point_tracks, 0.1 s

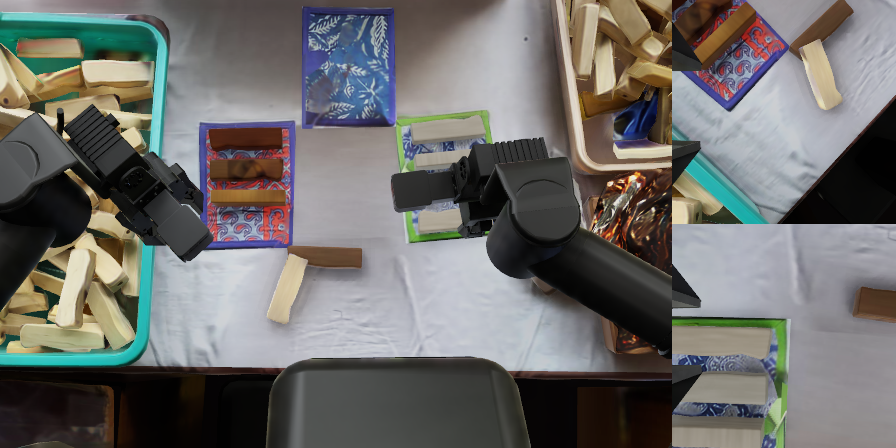R 185 -19 1102, -6 23 97, -13 -97 22, 43. L -214 -5 1025, 16 35 92, -73 67 -13, 54. Camera 1171, 0 -19 -98
0: (486.0, 188.2, 0.985)
1: (469.1, 232.4, 1.095)
2: (461.7, 189.9, 1.109)
10: (140.4, 184.5, 0.914)
11: (155.0, 238.8, 1.020)
12: (196.6, 201.7, 1.030)

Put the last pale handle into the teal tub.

0: (550.3, 175.3, 0.944)
1: (516.2, 225.4, 1.051)
2: (503.5, 176.9, 1.065)
10: (195.5, 220.5, 0.925)
11: (188.5, 254.9, 1.038)
12: (240.3, 234.2, 1.043)
